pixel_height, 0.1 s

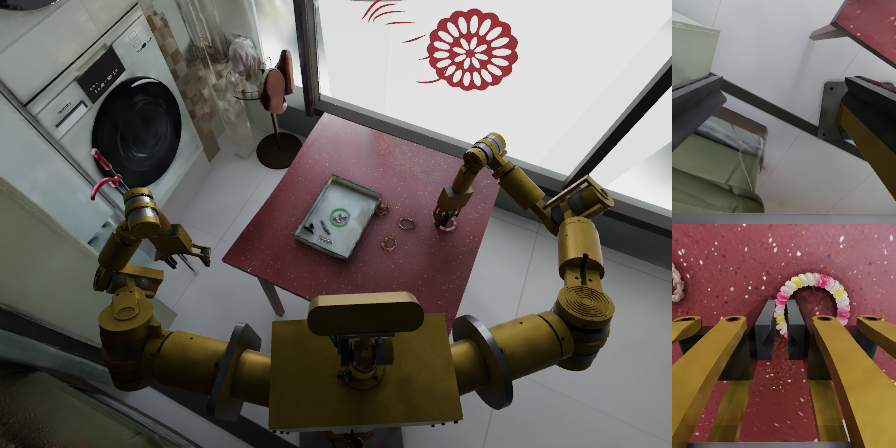R 362 1202 679, -2 100 4, 97 1 24, 9. L -466 1127 486, 1 100 -2, 100 -1 6, 91. Camera 1217, -1 87 49, 100 1 0

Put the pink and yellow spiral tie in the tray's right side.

R441222021500500500493 L192266091500500500500
